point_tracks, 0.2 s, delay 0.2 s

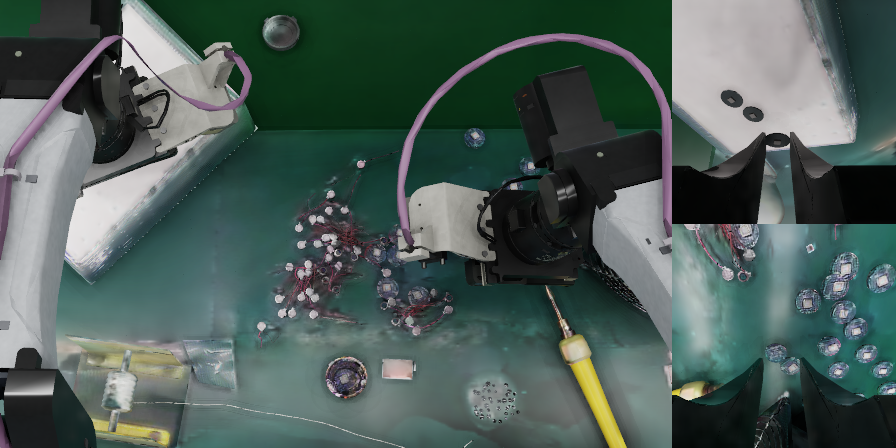R 168 33 944, -33 27 90, -6 -96 27, 31. L -227 -53 919, -1 12 99, 38 92 -11, 20. Camera 945, 1 -29 -96
0: (589.1, 224.2, 0.835)
1: (520.0, 286.1, 0.937)
2: (514.3, 233.3, 0.950)
10: (50.0, 137.9, 0.800)
11: (93.4, 185.0, 0.917)
12: (78.1, 145.0, 0.921)

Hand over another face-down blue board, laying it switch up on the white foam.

0: (588.1, 229.7, 0.838)
1: (521.4, 291.2, 0.940)
2: (515.2, 239.1, 0.953)
10: (54.2, 139.3, 0.812)
11: (93.8, 184.6, 0.929)
12: (83.2, 157.5, 0.933)
